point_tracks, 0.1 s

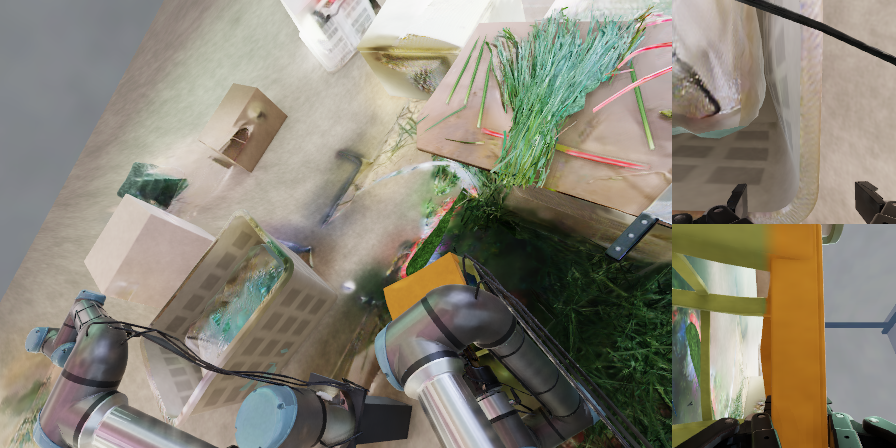R 285 258 892, -31 -73 61, -55 -39 -74, 36. L -761 450 1327, 48 33 82, -60 80 3, 87. Camera 1134, -56 -39 -73
0: (475.5, 373.7, 0.818)
1: (452.7, 328.6, 0.912)
2: (445.7, 324.7, 0.871)
10: (99.8, 342.7, 1.229)
11: (124.2, 355.7, 1.328)
12: (140.9, 333.0, 1.325)

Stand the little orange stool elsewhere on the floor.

0: (475.8, 373.9, 0.820)
1: (450.9, 327.7, 0.901)
2: (448.3, 326.3, 0.886)
10: (99.8, 343.0, 1.229)
11: (124.2, 356.1, 1.329)
12: (140.8, 333.3, 1.326)
